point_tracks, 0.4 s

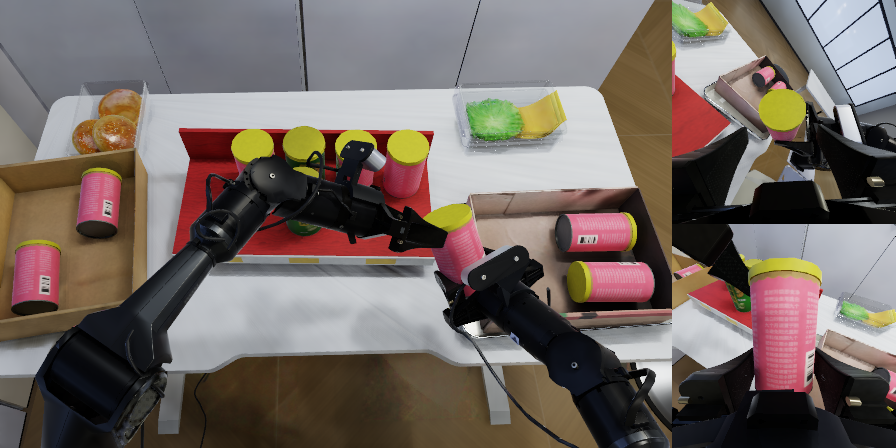R 180 62 725, -36 -40 84, 87 -46 16, 68. L 107 5 682, 89 23 41, 36 21 -91, 90. Camera 846, 0 -48 -88
0: (519.2, 313.5, 0.624)
1: (436.9, 282.2, 0.718)
2: (488.5, 253.0, 0.732)
10: (336.6, 206.5, 0.633)
11: (438.7, 237.6, 0.632)
12: (396.9, 219.9, 0.732)

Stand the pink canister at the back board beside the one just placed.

0: (519.7, 311.9, 0.622)
1: (439.2, 278.3, 0.717)
2: (488.3, 251.4, 0.729)
10: (336.7, 206.3, 0.633)
11: (439.1, 237.4, 0.632)
12: (397.0, 219.6, 0.732)
